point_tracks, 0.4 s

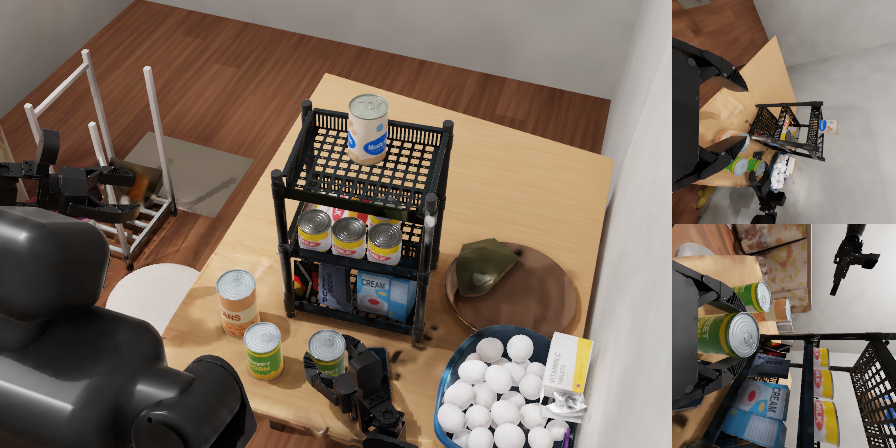R -22 235 1487, -50 -50 71, 86 -37 34, 70. L -371 -53 1463, 90 4 44, 29 70 -65, 76. Camera 1337, 0 -68 -73
0: (356.8, 388.7, 1.402)
1: (303.4, 357.7, 1.471)
2: (344.6, 337.6, 1.503)
10: (71.0, 192.1, 1.410)
11: (141.4, 213.4, 1.431)
12: (134.9, 178.8, 1.494)

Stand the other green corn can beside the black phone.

0: (355.1, 389.4, 1.403)
1: (305.1, 357.1, 1.475)
2: (339.2, 340.2, 1.501)
10: (71.0, 192.1, 1.410)
11: (141.4, 213.5, 1.431)
12: (134.8, 178.8, 1.494)
